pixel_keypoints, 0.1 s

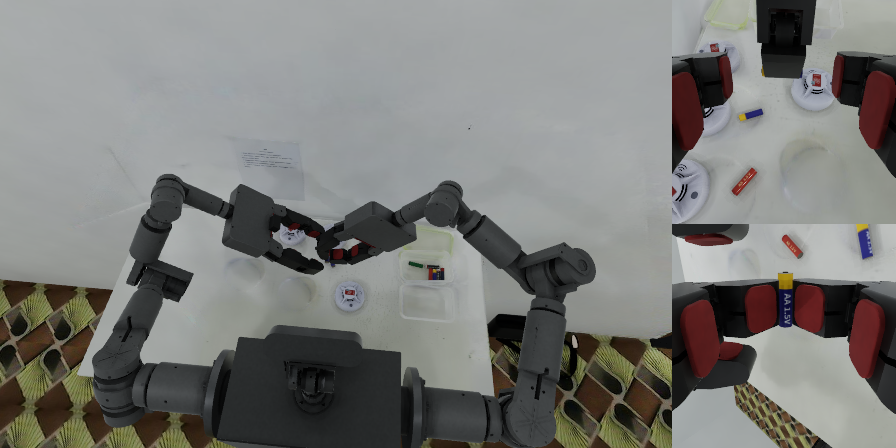R -31 97 1256, -66 38 65, 75 37 54, 2. L -57 75 1224, 76 37 53, -4 85 -53, 106. Camera 1271, 1 -53 -85

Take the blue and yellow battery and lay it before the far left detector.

R516527498487546501491548497 L451518504482568504484513504
